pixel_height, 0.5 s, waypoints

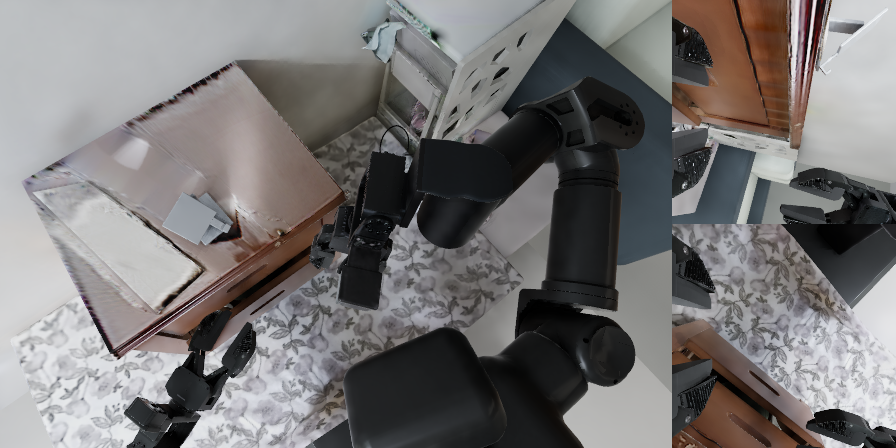R 11 669 152, -18 97 -17, -97 -15 19, 47. L -189 763 70, 49 3 87, 86 -17 -48, 39. Camera 1167, 0 94 33, 100 0 0

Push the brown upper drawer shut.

R342268498500500500501 L236325405500499501501
